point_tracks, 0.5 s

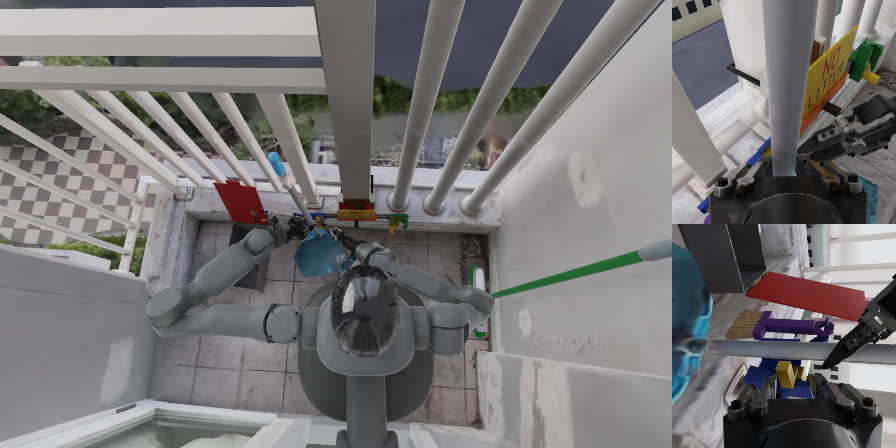R -47 11 1561, -72 -46 52, -34 -42 -84, 35. L -86 -8 1530, 58 -25 77, 62 75 -22, 23. Camera 1834, -7 -27 -96
0: (346.3, 241.0, 1.499)
1: (326.9, 229.5, 1.585)
2: (321.9, 223.8, 1.538)
10: (294.1, 230.1, 1.438)
11: (317.6, 226.2, 1.525)
12: (311.0, 218.0, 1.535)

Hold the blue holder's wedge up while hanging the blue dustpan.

0: (346.3, 241.0, 1.499)
1: (326.9, 229.4, 1.584)
2: (322.0, 223.9, 1.539)
10: (293.9, 223.6, 1.444)
11: (315.5, 217.8, 1.535)
12: (312.5, 214.0, 1.539)
